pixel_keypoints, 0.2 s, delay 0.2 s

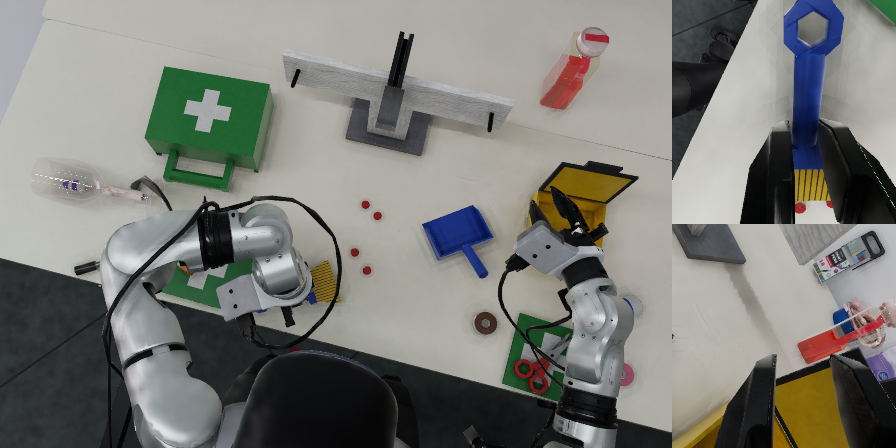R 274 -30 848, -23 -81 54, 58 -56 -59, 27. L -60 96 913, 2 25 97, -33 -91 25, 13. Camera 940, 0 -26 -97

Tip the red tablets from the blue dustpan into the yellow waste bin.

R737564484682496514692451509 L450579498456591497461611501
